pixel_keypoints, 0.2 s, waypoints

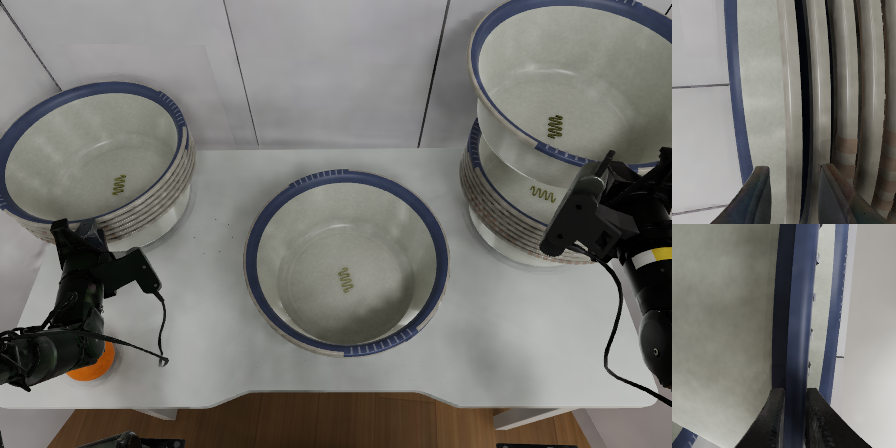R 341 -65 524, 14 -73 67, 2 -67 -74, 7. L -403 11 703, -30 -65 70, 9 71 70, 21. Camera 804, -1 -51 -86

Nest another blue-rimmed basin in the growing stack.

R782549501736449503743430515 L251590501264520499254498504
